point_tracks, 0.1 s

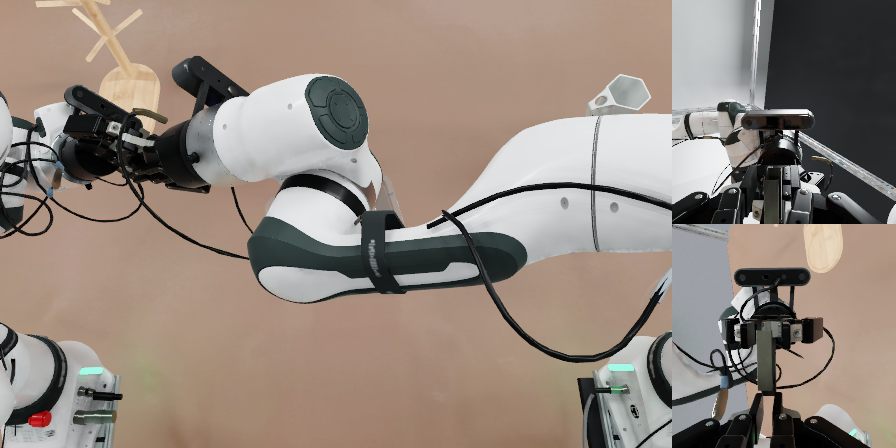R -260 -67 707, -75 10 66, 64 38 67, 13. L -269 -119 741, 75 -9 -66, -63 -38 -67, 32. Camera 1037, -1 -36 -93
0: (188.7, 155.8, 0.628)
1: (124.6, 166.6, 0.696)
2: (147.1, 177.9, 0.718)
10: (98.5, 151.6, 0.820)
11: (121.9, 126.8, 0.724)
12: (155.6, 145.6, 0.759)

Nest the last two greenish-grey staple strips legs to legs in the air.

0: (188.7, 155.7, 0.628)
1: (129.3, 168.9, 0.700)
2: (142.9, 175.8, 0.714)
10: (96.5, 159.2, 0.812)
11: (120.8, 134.3, 0.716)
12: (154.5, 152.7, 0.751)
